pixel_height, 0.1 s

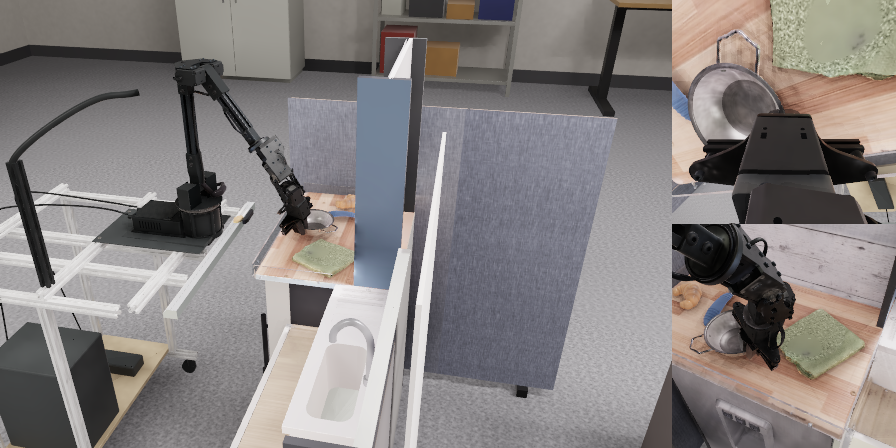R -78 634 1148, 21 94 27, -57 34 -75, 5. Camera 660, 0 48 88, 100 0 0

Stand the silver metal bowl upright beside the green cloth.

R301224038500501500495
